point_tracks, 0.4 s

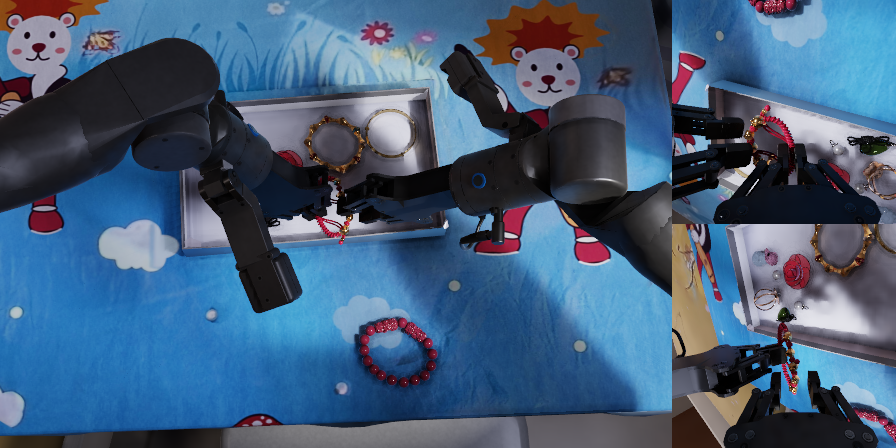R 23 -15 830, -70 17 69, 71 24 66, 26. L -22 -15 854, 42 28 86, -89 30 34, 6. Camera 906, 0 -29 -96
0: (450.9, 186.6, 0.747)
1: (342.1, 204.1, 0.815)
2: (373.1, 215.3, 0.845)
10: (258.2, 172.1, 0.750)
11: (304.5, 213.9, 0.858)
12: (326.3, 206.3, 0.849)

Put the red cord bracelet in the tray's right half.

0: (441.3, 188.3, 0.754)
1: (334.2, 205.6, 0.822)
2: (364.9, 216.5, 0.852)
10: (258.1, 172.0, 0.750)
11: (306.9, 213.0, 0.857)
12: (323.5, 207.2, 0.850)
